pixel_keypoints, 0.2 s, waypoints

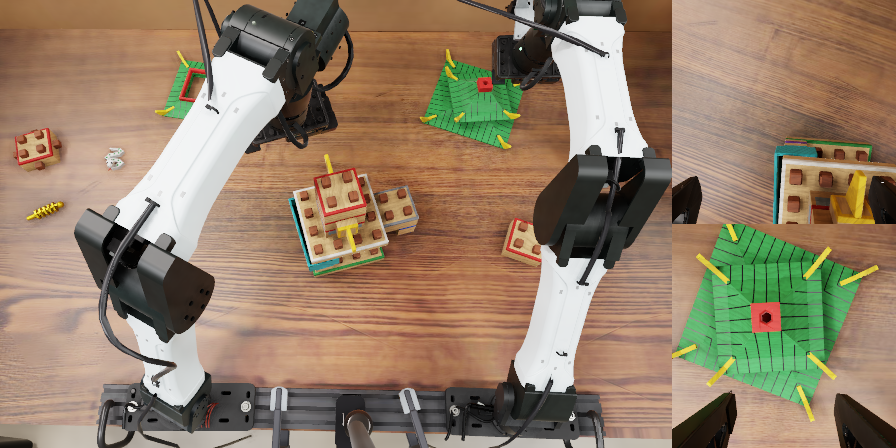R 296 -252 828, 2 1 100, 100 -1 -2, 47. L -75 -133 707, -12 12 99, 95 -29 15, 80. Camera 837, -1 -36 -93

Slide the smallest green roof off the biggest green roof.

R690242530646280525682278527 L443301531488338521413366531
